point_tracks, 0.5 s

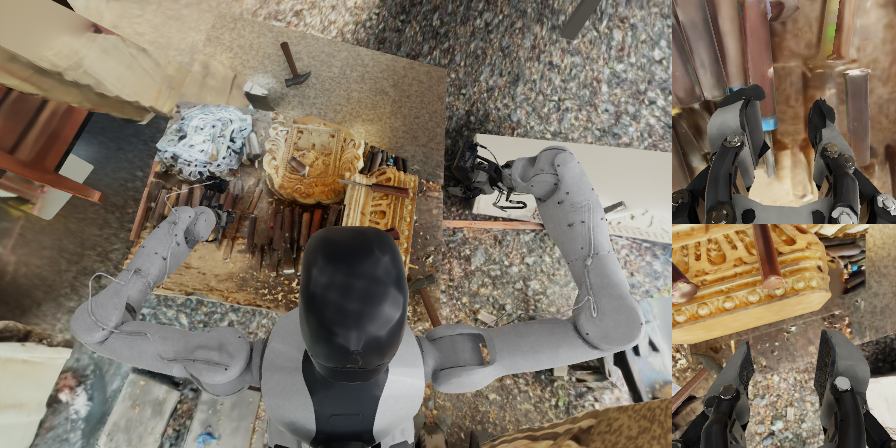R 311 -112 1007, -64 -1 76, 40 -85 33, 49. L -362 -34 1263, 12 -14 98, 97 22 -9, 33. Camera 1240, 0 -36 -93
0: (497.5, 178.1, 0.915)
1: (449.6, 192.5, 0.995)
2: (457.5, 171.2, 1.018)
10: (210.9, 218.2, 1.145)
11: (234.5, 215.4, 1.260)
12: (219.5, 211.9, 1.265)

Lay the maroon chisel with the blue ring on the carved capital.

0: (497.5, 178.1, 0.914)
1: (449.4, 192.7, 0.995)
2: (457.5, 170.9, 1.018)
10: (207.6, 217.8, 1.153)
11: (230.6, 214.9, 1.270)
12: (215.9, 212.0, 1.273)
